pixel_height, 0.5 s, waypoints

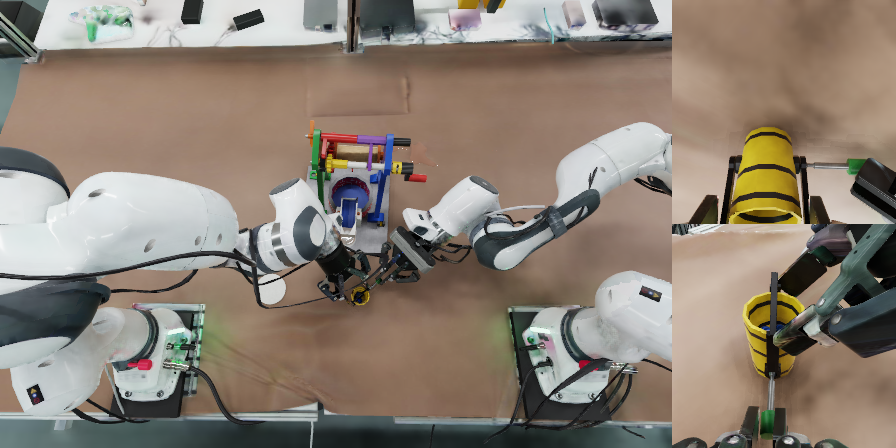R 101 895 156, -60 64 -48, -65 -3 76, 11. L 32 864 114, 42 76 -50, 75 1 66, 57. Camera 930, -3 94 33, 100 3 0

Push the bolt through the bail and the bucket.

R379280036499500499489 L358292066500500500459
